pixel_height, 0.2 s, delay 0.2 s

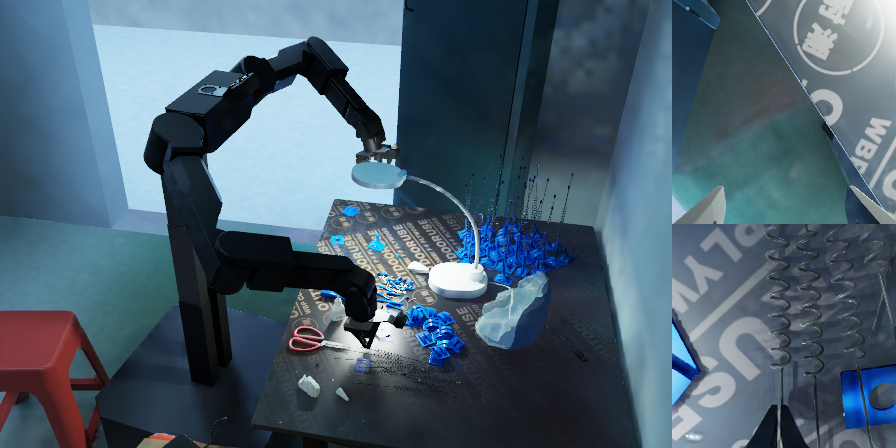R 74 1186 1227, 12 99 -5, -36 -1 -93, 1. L 133 1131 1919, 19 96 -19, -71 0 -70, 59. Camera 1204, 0 56 83, 100 0 0

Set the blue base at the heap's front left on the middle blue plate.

R380331050494518490501 L378176073500500500501
